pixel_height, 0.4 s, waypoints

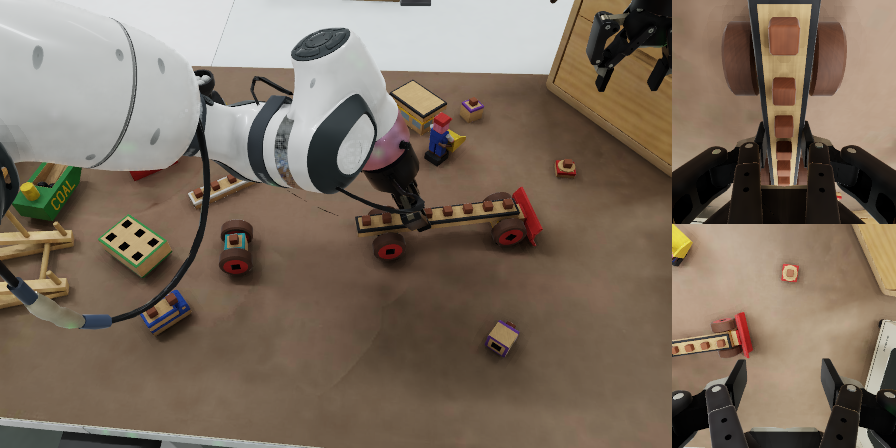R 370 450 573, 0 100 0, 100 0 -3, 66. L 107 645 511, 40 92 2, -12 3 99, 32. Camera 703, -3 79 61, 100 4 0

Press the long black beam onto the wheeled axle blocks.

R627084253500500500501 L420217058500500500473
